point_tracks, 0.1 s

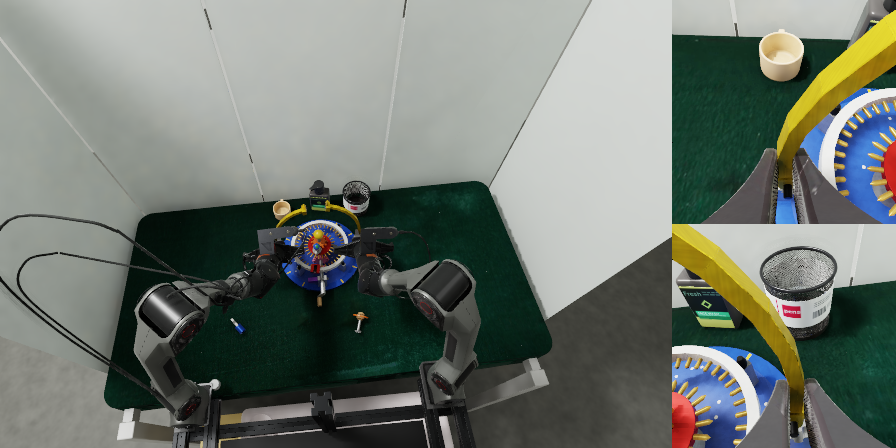R 68 29 1068, -10 -50 86, 99 -3 10, 8. L -169 53 1060, -4 -35 93, 99 -12 -1, 8. Camera 1051, -1 -53 -85
0: (366.7, 258.2, 0.965)
1: (354.8, 234.4, 1.067)
2: (364.4, 234.0, 1.070)
10: (271.6, 261.2, 0.948)
11: (281.8, 241.8, 1.060)
12: (272.0, 243.0, 1.060)

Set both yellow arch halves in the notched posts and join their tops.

0: (366.2, 259.0, 0.967)
1: (356.0, 233.7, 1.067)
2: (362.9, 233.3, 1.069)
10: (272.6, 261.2, 0.950)
11: (280.6, 240.5, 1.060)
12: (273.7, 241.2, 1.060)
